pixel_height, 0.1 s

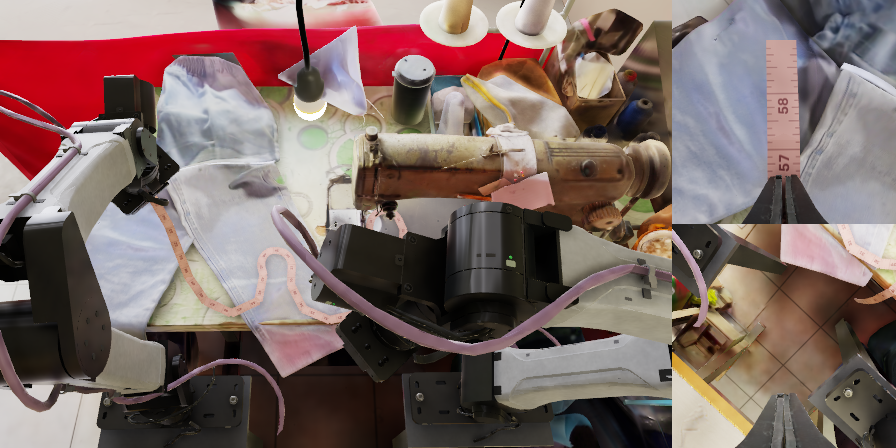R 38 538 146, -29 96 4, 72 19 67, 0. L -302 664 425, -31 89 34, 65 -6 76, 1. Camera 835, 1 88 48, 100 -1 0

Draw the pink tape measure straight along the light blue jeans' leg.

R365341297 L143163213507513500499
